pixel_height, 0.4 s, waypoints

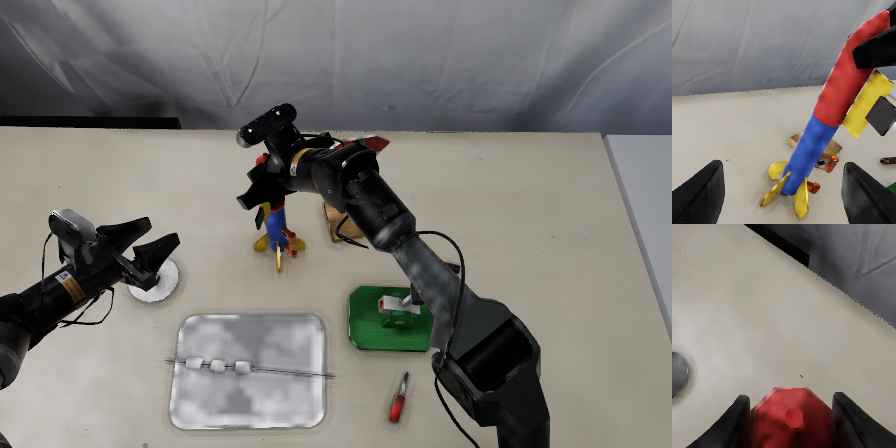R -77 650 451, -51 70 50, 71 0 71, 42. L -237 691 357, 64 26 73, 77 -33 -55, 60. Camera 926, 4 88 48, 100 -4 0

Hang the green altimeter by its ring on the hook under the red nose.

R262157285501475502458 L156234235500500500501
